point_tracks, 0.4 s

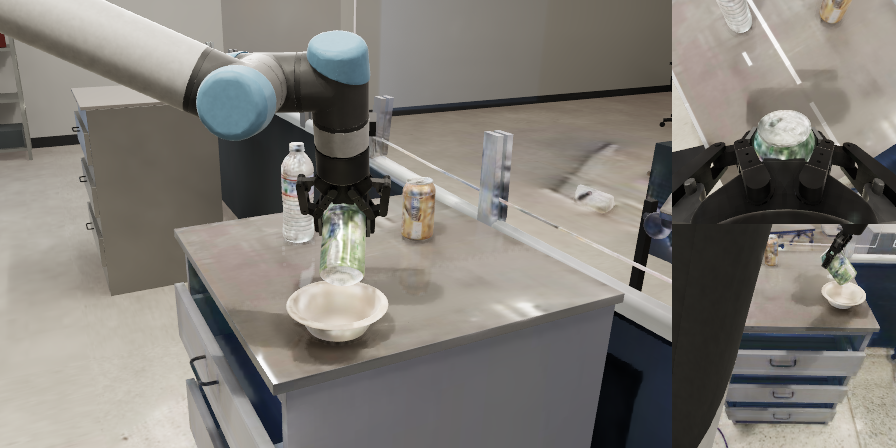R 14 4 965, 3 75 66, 100 2 -8, 63. Camera 476, 0 -94 -35
0: (342.7, 163.3, 0.885)
1: (318.1, 226.2, 0.968)
2: (371.8, 227.5, 0.961)

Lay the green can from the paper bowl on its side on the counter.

0: (360.7, 163.8, 1.063)
1: (340.4, 236.0, 1.069)
2: (387.8, 232.6, 1.081)
